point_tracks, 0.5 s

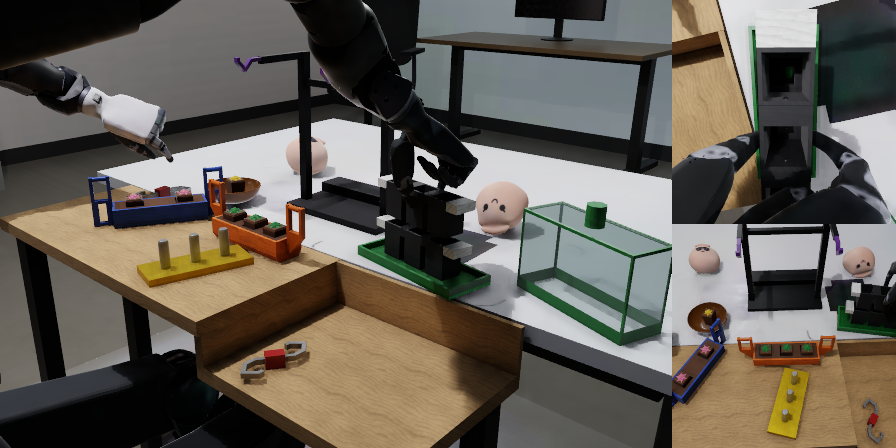R 123 -36 991, -8 88 46, 82 -20 53, 35, tips -4 92 169, -5 145 185, -15 93 120, -33 96 122, -55 97 119. L -337 -128 1328, 31 58 75, 86 17 -48, 34, tips -1 109 159, -1 165 168, 8 104 106, 27 105 107, 46 109 110. Camera 418, -1 -94 -34
0: (435.0, 118.4, 0.936)
1: (407.8, 202.1, 0.976)
2: (436.8, 195.2, 1.005)
3: (-0.004, 0.092, 0.169)
4: (-0.005, 0.145, 0.185)
5: (-0.015, 0.093, 0.120)
6: (-0.033, 0.096, 0.122)
7: (-0.055, 0.097, 0.119)
10: (126.4, 113.3, 1.238)
11: (170.5, 158.9, 1.315)
12: (149.5, 155.6, 1.341)
13: (-0.001, 0.109, 0.159)
14: (-0.001, 0.165, 0.168)
15: (0.008, 0.104, 0.106)
16: (0.027, 0.105, 0.107)
17: (0.046, 0.109, 0.110)

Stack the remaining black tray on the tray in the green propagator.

0: (434.2, 123.1, 0.941)
1: (415.8, 203.8, 0.990)
2: (426.4, 201.4, 1.001)
10: (126.4, 113.2, 1.238)
11: (170.5, 158.9, 1.315)
12: (149.5, 155.5, 1.341)
14: (-0.001, 0.166, 0.168)
